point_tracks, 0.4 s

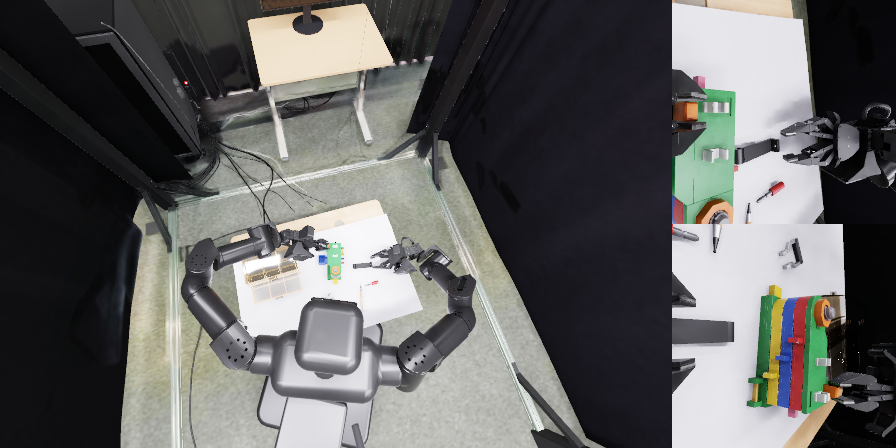R 177 181 1260, -89 26 37, -12 -92 37, 37. L -44 101 1219, 83 20 52, 1 92 -38, 16. Camera 1294, 2 -38 -92
0: (398.3, 256.7, 1.215)
1: (374.5, 268.2, 1.250)
2: (372.4, 256.4, 1.271)
10: (302.7, 241.6, 1.157)
11: (326.3, 249.8, 1.212)
12: (326.3, 242.3, 1.226)

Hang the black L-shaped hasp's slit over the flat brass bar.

0: (397.1, 257.9, 1.231)
1: (373.7, 269.5, 1.265)
2: (371.6, 257.7, 1.287)
10: (302.7, 241.6, 1.157)
11: (326.3, 248.2, 1.215)
12: (326.3, 244.0, 1.223)
